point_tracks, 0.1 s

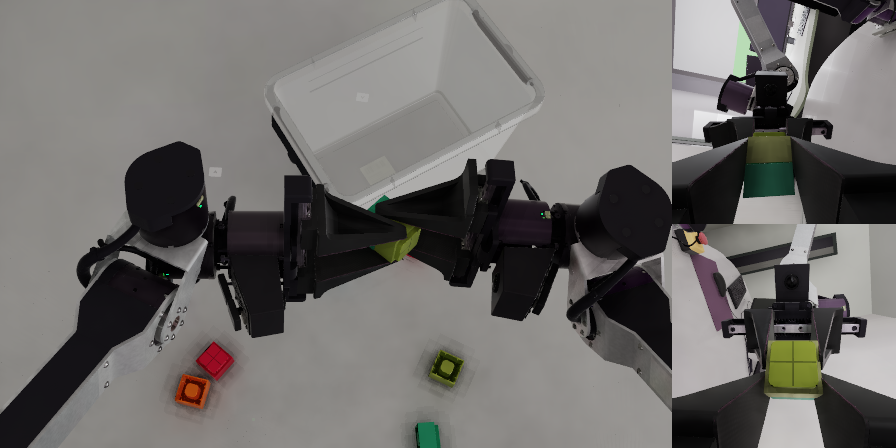R 43 -2 674, -100 -8 -3, 7 -57 -82, 31. L 45 17 661, 100 0 8, -6 56 83, 31. Camera 946, 0 -40 -92
0: (524.3, 231.9, 0.678)
1: (382.9, 237.5, 0.695)
2: (390.2, 203.7, 0.653)
10: (246.8, 244.4, 0.652)
11: (386.3, 259.8, 0.682)
12: (393.5, 227.0, 0.640)

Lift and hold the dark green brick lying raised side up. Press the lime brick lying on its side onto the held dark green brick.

0: (525.2, 233.1, 0.675)
1: (385.4, 229.8, 0.679)
2: (388.3, 216.7, 0.663)
10: (247.7, 248.3, 0.649)
11: (390.0, 253.6, 0.666)
12: (392.8, 241.0, 0.649)
